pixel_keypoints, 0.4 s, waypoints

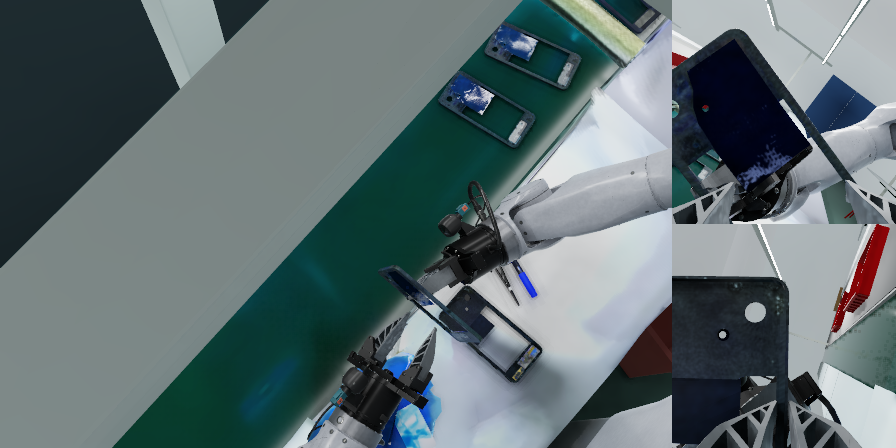R 115 104 1235, -81 48 -32, -29 14 95, 5. L 120 148 1188, 53 -84 12, 64 31 -70, 53. Camera 1390, 0 -25 -97

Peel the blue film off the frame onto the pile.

R637546505581606502574606498 L526750486590655491555632500
